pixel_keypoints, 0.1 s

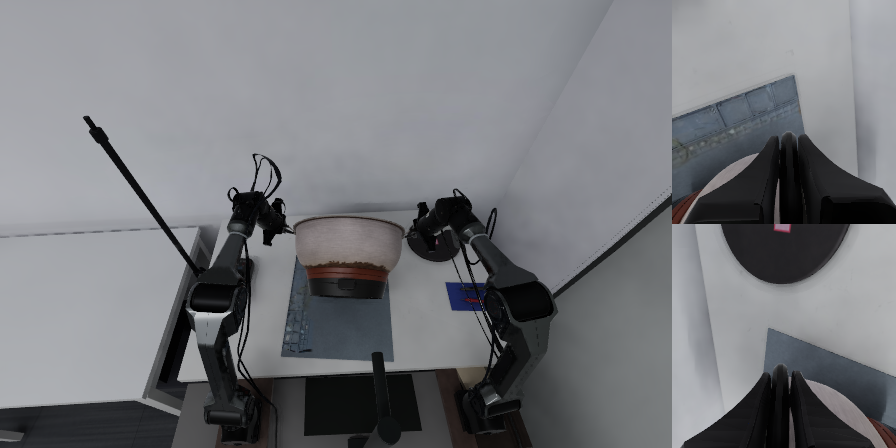R 248 27 905, -13 29 95, 11 96 -28, 12. L -170 14 930, 19 30 93, 20 -95 26, 12. Camera 891, -2 -65 -76

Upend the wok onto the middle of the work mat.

R597494507580510503581519505 L432487505449504501448513503
